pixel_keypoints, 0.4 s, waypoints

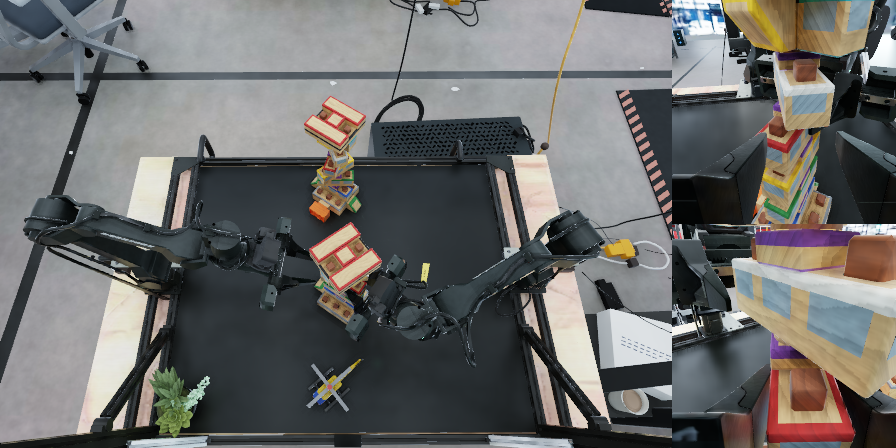R 24 120 843, -81 -44 39, 57 -75 34, 31. L -50 95 820, 97 20 11, -14 90 -41, 45. Camera 1010, 0 -41 -91

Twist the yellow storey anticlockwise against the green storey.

R560627500509589506514578494 L424538536471588527481543528
